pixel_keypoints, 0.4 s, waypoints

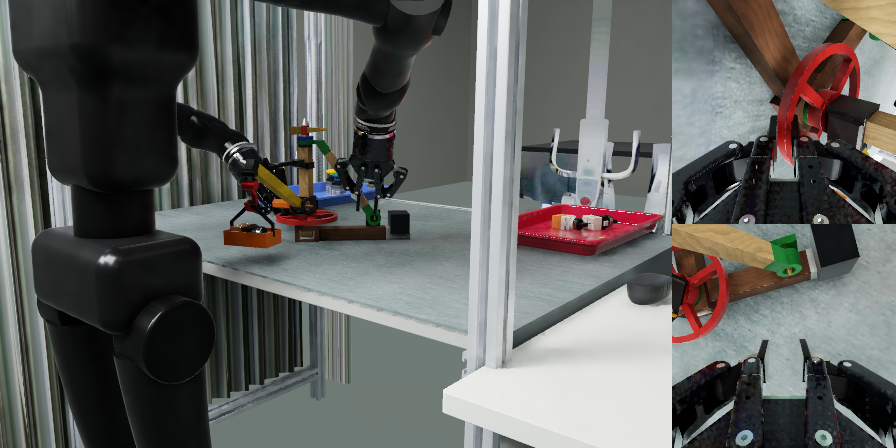R 61 -36 1253, -6 83 56, 97 18 -16, 30. L -110 -18 1391, 60 76 -26, 58 -63 -52, 13. Camera 289, -1 -98 -19

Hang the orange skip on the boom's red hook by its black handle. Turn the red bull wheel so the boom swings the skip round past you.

R537398521511470519530484517 L418426500451483502447492497
